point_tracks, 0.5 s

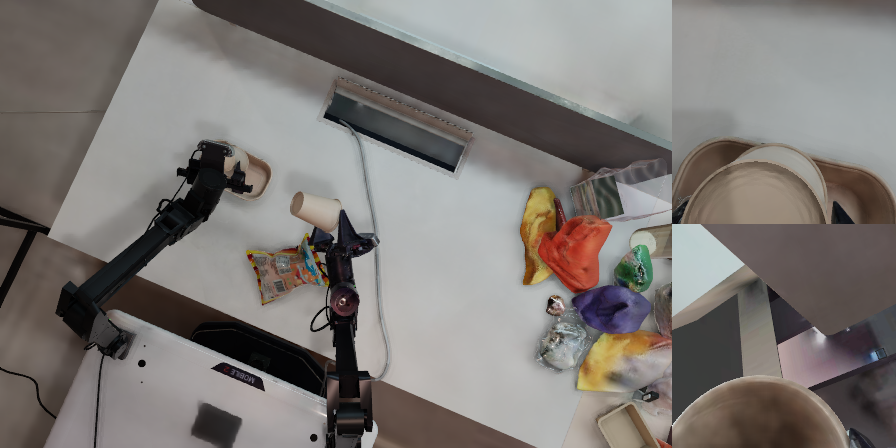R -10 -18 1310, -14 -99 -10, -57 0 82, 76. L -258 -143 1386, 17 -63 76, 97 25 -1, 57. Camera 1520, 0 -9 -100
0: (339.2, 269.1, 1.322)
1: (344.2, 215.5, 1.271)
2: (319.4, 216.1, 1.350)
10: (207.9, 192.7, 1.295)
11: (241.3, 166.5, 1.385)
12: (209.1, 158.3, 1.386)

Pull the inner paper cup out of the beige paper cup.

0: (339.2, 269.2, 1.323)
1: (343.2, 215.5, 1.276)
2: (320.4, 216.3, 1.349)
10: (207.8, 192.3, 1.293)
11: (238.9, 165.1, 1.383)
12: (211.6, 158.3, 1.385)
